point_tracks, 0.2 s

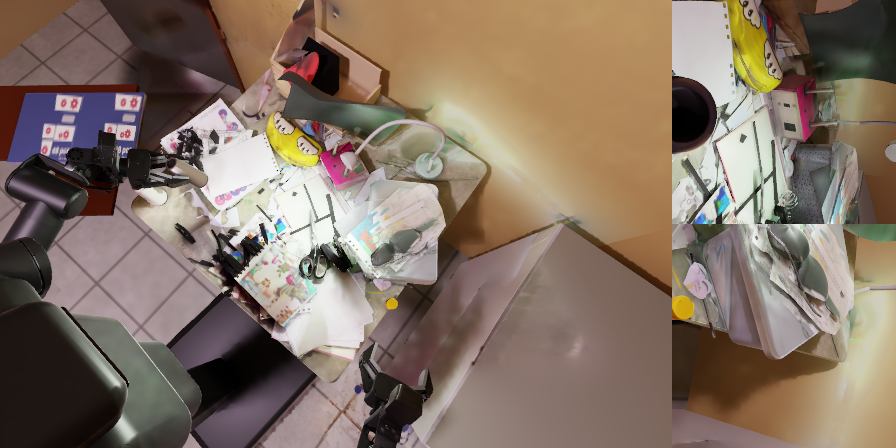R 138 273 678, 37 -57 73, 89 44 -12, 107. L -391 -135 821, 90 1 43, 12 96 -27, 40. Camera 892, 0 -27 -96
0: (386.2, 408.2, 0.590)
1: (373.9, 338.0, 0.686)
2: (428.4, 366.8, 0.671)
10: (128.9, 167.8, 0.770)
11: (183.9, 182.4, 0.813)
12: (184.1, 161.2, 0.829)

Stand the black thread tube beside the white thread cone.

10: (109.3, 178.1, 0.755)
11: (166.3, 188.6, 0.812)
12: (166.9, 181.4, 0.818)
